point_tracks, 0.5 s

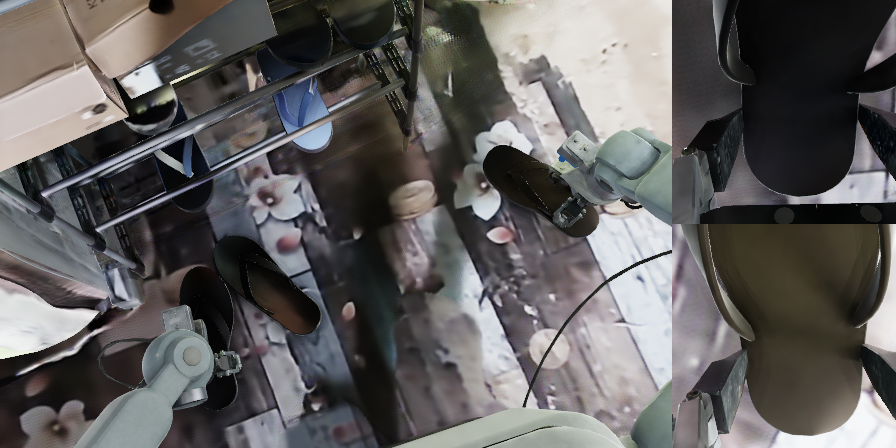R 445 -28 1347, 1 23 97, 69 -71 16, 71. L -222 266 1260, -1 24 97, 96 -27 8, 72. Camera 1339, 0 -23 -97
0: (589.0, 192.6, 1.230)
1: (552.8, 226.3, 1.339)
2: (582.8, 192.8, 1.354)
10: (200.7, 369.2, 1.143)
11: (237.2, 364.7, 1.263)
12: (187.5, 379.2, 1.256)

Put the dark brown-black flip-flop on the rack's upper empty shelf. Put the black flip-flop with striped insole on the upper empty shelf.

0: (580.4, 189.0, 1.217)
1: (553.3, 217.5, 1.329)
2: (564.8, 195.6, 1.339)
10: (193.9, 359.4, 1.103)
11: (221.7, 362.4, 1.220)
12: (192.8, 362.8, 1.220)
